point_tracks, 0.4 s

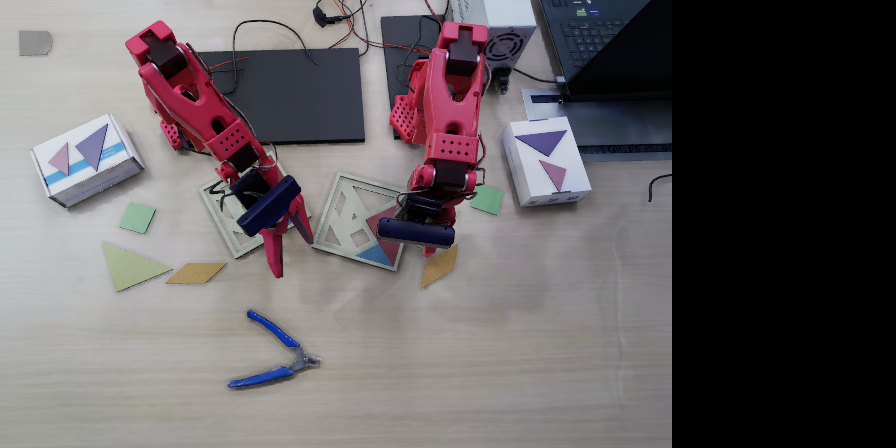R -47 32 613, 47 72 51, 43 -70 57, 70. L 123 -2 604, 2 27 96, -9 -96 27, 55. Camera 622, 1 -34 -94
0: (256.0, 182.3, 0.552)
1: (287.7, 269.6, 0.588)
2: (317.7, 224.1, 0.639)
10: (440.6, 194.3, 0.488)
11: (418.6, 197.7, 0.614)
12: (426.0, 248.2, 0.594)

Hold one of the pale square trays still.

0: (259.5, 186.1, 0.566)
1: (289.9, 270.6, 0.604)
2: (320.9, 225.9, 0.652)
10: (398.8, 167.6, 0.501)
11: (391.5, 179.9, 0.626)
12: (387.9, 226.0, 0.605)
